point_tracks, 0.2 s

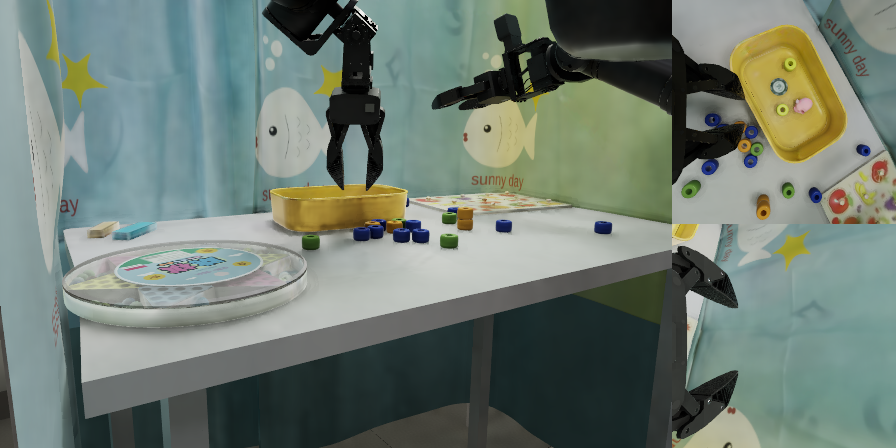R 247 -264 1226, -61 15 78, 77 -12 63, 92. L 33 -69 925, 1 89 46, 100 4 -9, 36. Camera 194, 0 -98 -19
0: (487.1, 90.8, 1.133)
1: (427.4, 108.3, 1.191)
2: (458.9, 109.2, 1.262)
10: (355.5, 116.3, 0.870)
11: (371.1, 184.8, 0.922)
12: (338.7, 183.8, 0.928)

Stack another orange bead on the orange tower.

10: (361.6, 119.6, 0.858)
11: (380.0, 189.6, 0.904)
12: (347.2, 188.1, 0.917)
